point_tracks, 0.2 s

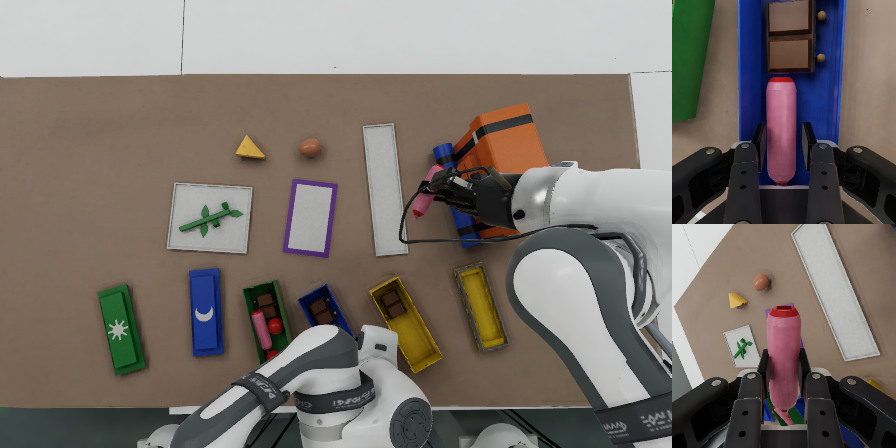R 160 -56 618, -55 -17 82, 72 41 56, 26. L 7 270 803, -26 3 96, 86 -45 25, 32. Camera 870, -1 -12 -99
0: (495.1, 199.2, 0.520)
1: (423.0, 184.8, 0.605)
2: (438.4, 197.2, 0.631)
10: (356.8, 365.6, 0.688)
11: (349.5, 340.6, 0.810)
12: (329.1, 353.4, 0.797)

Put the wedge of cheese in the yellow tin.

0: (495.1, 199.2, 0.520)
1: (427.4, 188.4, 0.612)
2: (434.2, 193.8, 0.623)
10: (358.1, 363.9, 0.654)
11: (350.3, 338.3, 0.776)
12: (329.1, 351.8, 0.763)
